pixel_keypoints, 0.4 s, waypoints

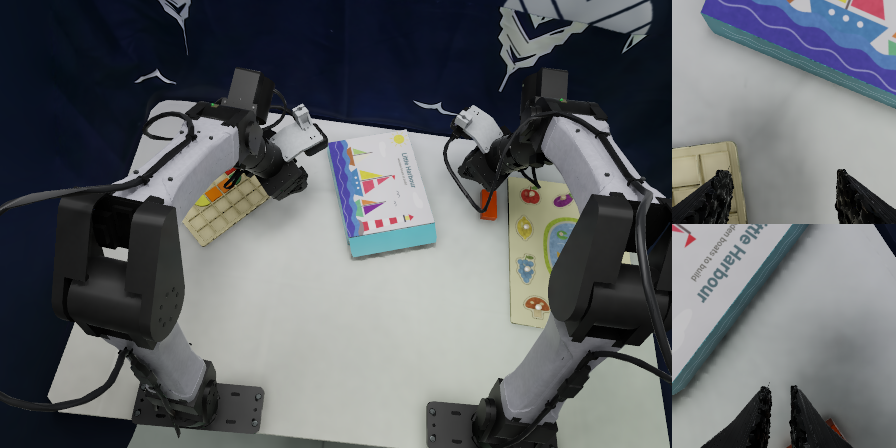R 236 -97 814, -35 12 93, 68 -65 34, 13. L -76 -86 801, 36 16 92, 54 76 -35, 53. Camera 793, 1 -41 -91

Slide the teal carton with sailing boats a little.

R664406558615432549620420543 L434409570476456559462415554
